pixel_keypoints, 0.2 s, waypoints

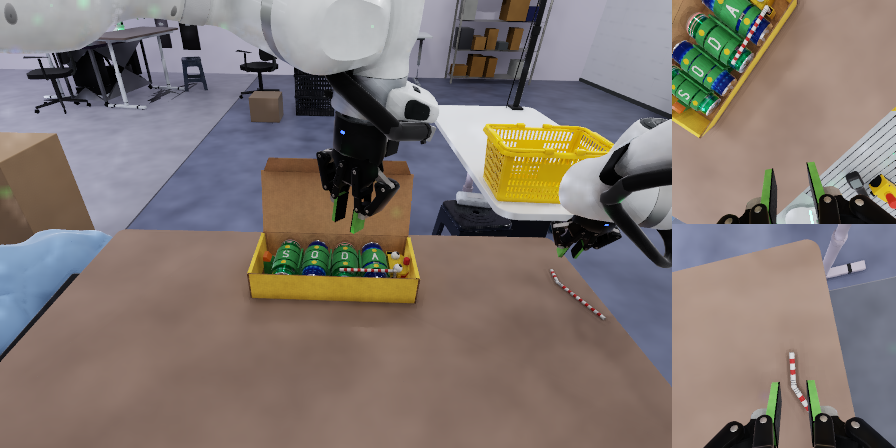R 532 62 860, 4 61 79, 99 10 -13, 28. L 19 -9 574, -11 81 57, 71 47 -53, 34. Camera 595, 1 -84 -54

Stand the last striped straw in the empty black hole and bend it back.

R757491500722539500740542501 L522373455519497472494472460
